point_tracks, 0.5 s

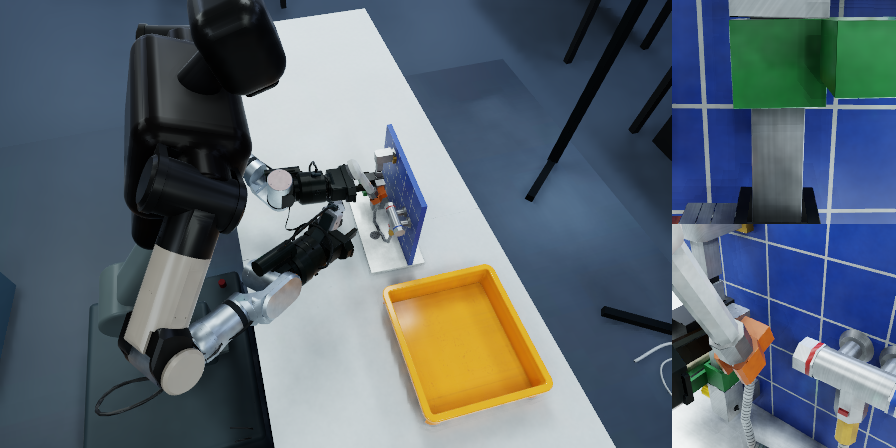R 23 10 1100, 62 -45 64, 77 52 -38, 32. L 87 -119 1268, 97 -13 21, -23 -79 56, 28. Camera 1114, 0 -59 -81
0: (312.9, 252.8, 1.023)
1: (337.2, 222.6, 1.110)
2: (354.0, 233.9, 1.090)
10: (325.2, 185.7, 1.242)
11: (365.1, 174.7, 1.281)
12: (369.7, 187.5, 1.254)

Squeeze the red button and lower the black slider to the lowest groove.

0: (312.8, 252.8, 1.023)
1: (337.1, 222.6, 1.110)
2: (354.0, 233.9, 1.090)
10: (325.6, 187.9, 1.250)
11: (366.5, 180.5, 1.281)
12: (368.4, 185.9, 1.270)
